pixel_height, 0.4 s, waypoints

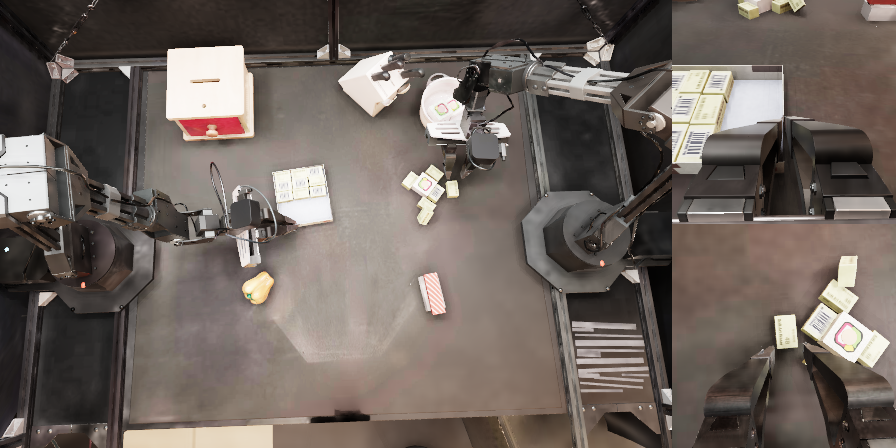R 244 873 298, -3 82 -57, -100 -6 -4, 22. L -88 890 196, 90 42 13, 15 -1 -99, 1. Camera 917, 0 98 22, 100 0 0

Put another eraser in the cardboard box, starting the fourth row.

R456181037497496497499 L291225028500500500499
